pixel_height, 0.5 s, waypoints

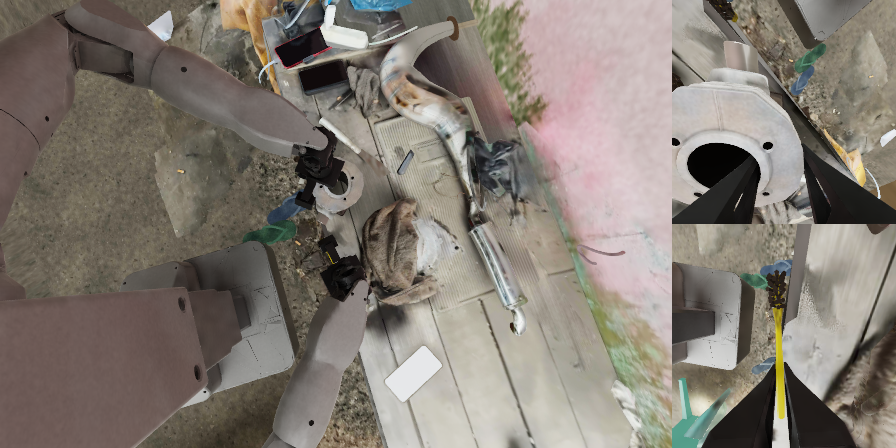R 7 952 15, -17 97 17, 88 7 46, 9. L -37 871 254, -1 100 0, -93 -1 37, 45. Camera 965, 0 99 15, 100 0 0

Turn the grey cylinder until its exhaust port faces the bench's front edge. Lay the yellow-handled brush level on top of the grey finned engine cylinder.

R339270056500500499491 L329169109501542500455
